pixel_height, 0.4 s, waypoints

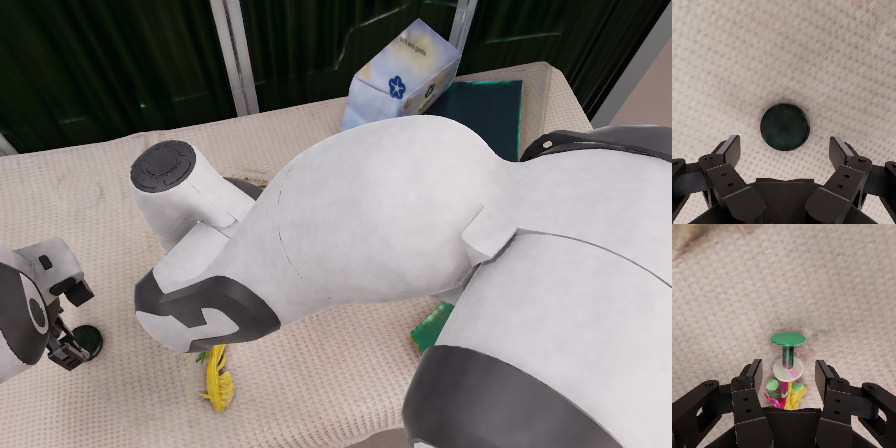R -174 783 303, 0 100 0, 99 0 -17, 47. L -399 790 226, 0 100 0, 62 1 -78, 80. Camera 851, 0 89 46, 100 0 0

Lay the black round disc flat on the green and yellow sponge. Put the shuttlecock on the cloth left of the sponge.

R229290034501499500501 L079341020500500500501
